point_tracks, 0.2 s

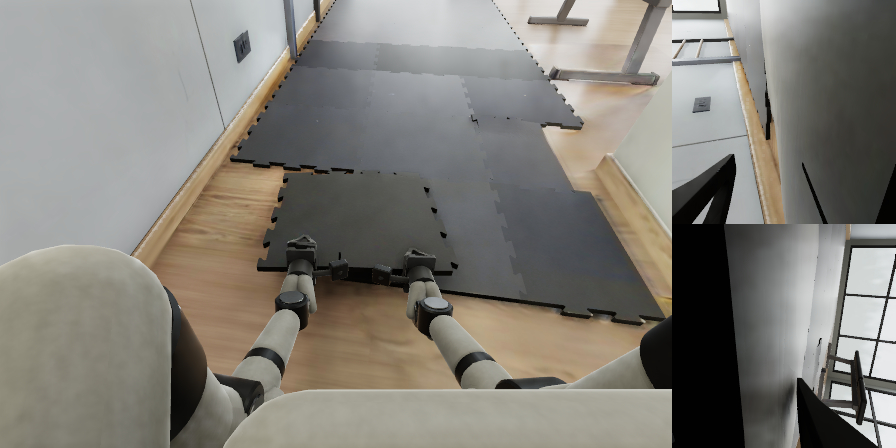R 198 81 859, 2 -46 89, 0 -89 -46, 24. L -79 62 853, 3 -48 88, -1 88 48, 61. Base. Camera 753, 0 -70 -71
0: (422.0, 283.7, 0.752)
1: (411.4, 262.2, 0.869)
2: (413.3, 247.9, 0.849)
10: (299.6, 277.0, 0.748)
11: (305.9, 261.1, 0.872)
12: (304.9, 234.6, 0.834)
base: (0.000, 0.000, 0.000)

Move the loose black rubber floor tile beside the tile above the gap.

0: (422.0, 283.8, 0.752)
1: (412.0, 258.4, 0.863)
2: (412.8, 251.9, 0.854)
10: (298.7, 281.7, 0.750)
11: (304.9, 266.7, 0.875)
12: (303.9, 240.3, 0.840)
